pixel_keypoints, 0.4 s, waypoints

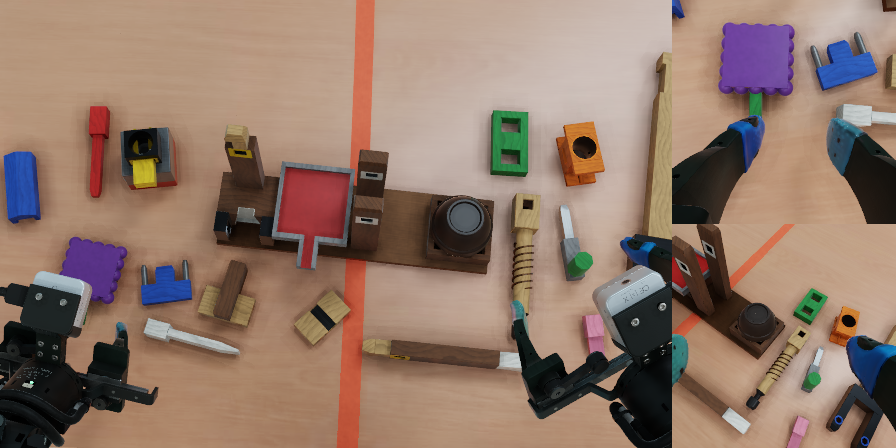R 187 46 738, -38 -63 68, 87 -49 4, 92. L -221 96 871, 16 -39 91, 97 22 -7, 38. Camera 914, 0 -29 -96

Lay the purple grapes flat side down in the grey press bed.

L186754503276667506212645506
